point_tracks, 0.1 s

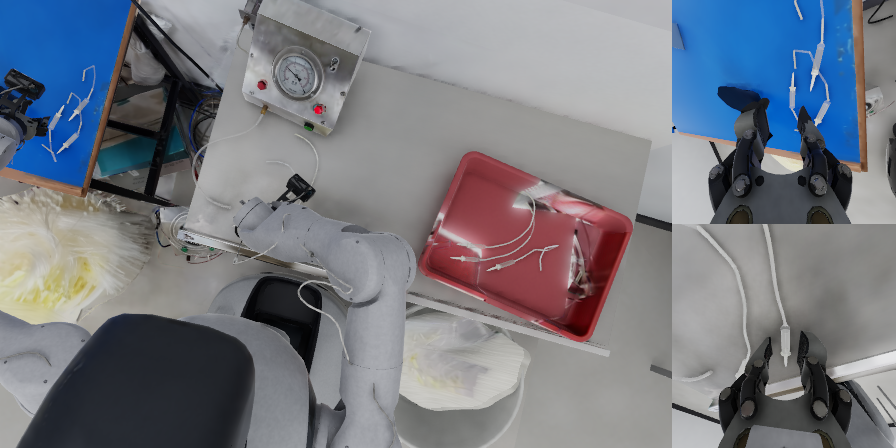R -133 -9 1079, 9 -5 99, 75 66 -4, 36. L -761 -276 1008, -18 -48 86, 80 43 41, 35. Camera 1092, 0 -6 -100
0: (276.3, 222.9, 0.960)
1: (279.3, 213.9, 1.080)
2: (294.8, 227.5, 1.078)
10: (12.1, 128.3, 0.905)
11: (48.4, 121.0, 1.019)
12: (24.2, 109.3, 0.996)

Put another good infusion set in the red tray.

0: (276.3, 222.9, 0.960)
1: (279.2, 213.9, 1.080)
2: (294.8, 227.5, 1.078)
10: (12.0, 128.3, 0.905)
11: (48.5, 121.1, 1.019)
12: (23.9, 109.2, 0.996)
